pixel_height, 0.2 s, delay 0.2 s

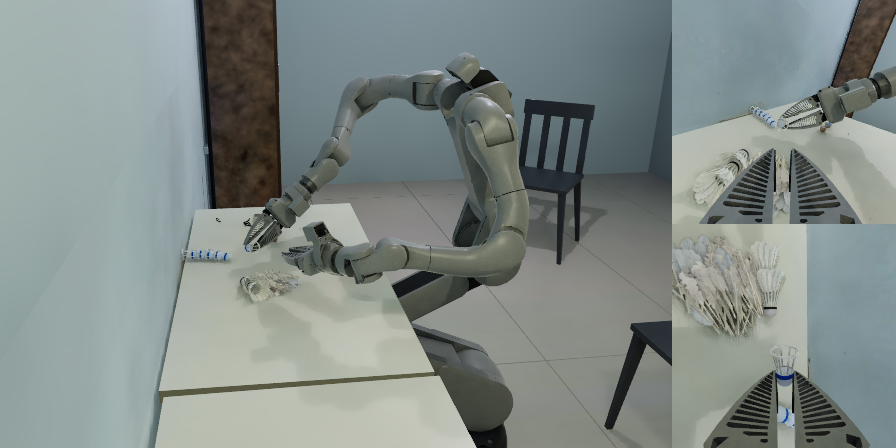R -257 743 1851, -66 58 -48, -60 -79 -13, 20. L -129 700 1678, -58 26 77, 75 -20 63, 19. Camera 816, 0 34 94, 100 0 0

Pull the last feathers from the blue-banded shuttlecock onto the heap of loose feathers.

R240243078519510475480 L290254116501501499501
